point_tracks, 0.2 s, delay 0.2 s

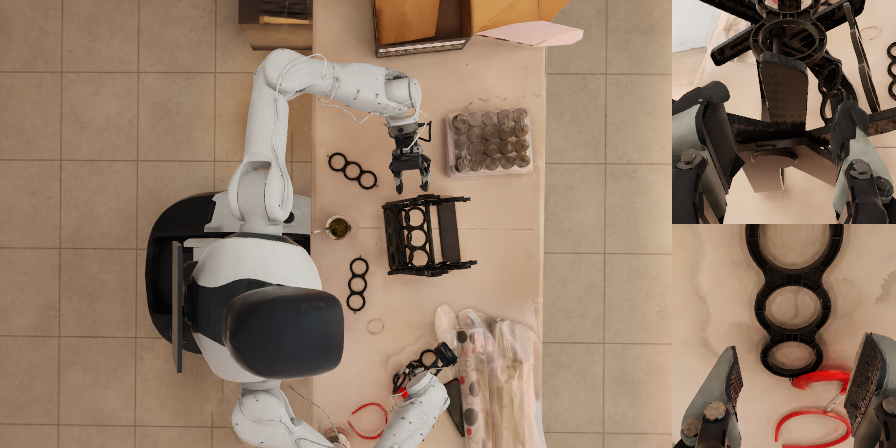R 245 445 1944, 3 0 100, 64 77 -2, 66. L 201 -91 1701, 18 95 24, -95 10 30, 57. Camera 2010, -2 0 -100
0: (422.6, 383.7, 1.824)
1: (409.1, 362.7, 1.945)
2: (427.8, 385.0, 1.943)
10: (406.4, 143.8, 1.672)
11: (398.9, 190.8, 1.713)
12: (427.9, 187.5, 1.689)

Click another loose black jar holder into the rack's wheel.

0: (421.5, 382.4, 1.840)
1: (407.9, 361.7, 1.961)
2: (426.6, 384.1, 1.959)
10: (406.0, 143.5, 1.673)
11: (398.4, 190.5, 1.714)
12: (427.5, 187.1, 1.691)
